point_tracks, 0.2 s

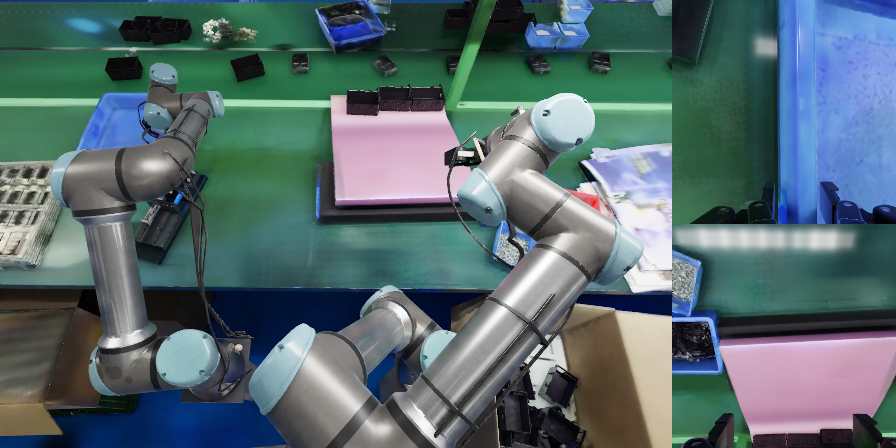R 295 -131 777, -2 1 100, -100 -2 -2, 87. L -630 -306 1305, -39 45 80, -92 -21 -32, 38. Camera 1039, 0 -49 -87
0: (497.1, 152.3, 0.657)
1: (495.3, 164.3, 0.778)
2: (446.7, 163.3, 0.776)
10: (164.3, 117.8, 1.209)
11: (155.8, 138.3, 1.296)
12: (172.8, 142.7, 1.314)

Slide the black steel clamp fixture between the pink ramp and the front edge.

10: (163.5, 106.6, 1.163)
11: (155.1, 128.9, 1.250)
12: (172.8, 133.1, 1.269)
